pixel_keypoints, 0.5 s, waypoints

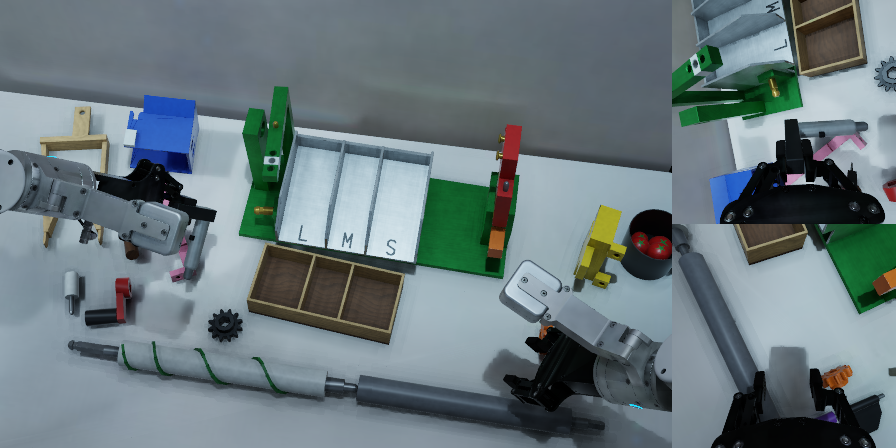R 202 146 1028, -41 7 91, 54 -78 31, 40. L -171 -16 1078, 61 12 78, -28 96 7, 14. Camera 1043, 0 -49 -87

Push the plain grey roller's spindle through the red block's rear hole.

R784742499697808488706719495 L238468506335463498333436498
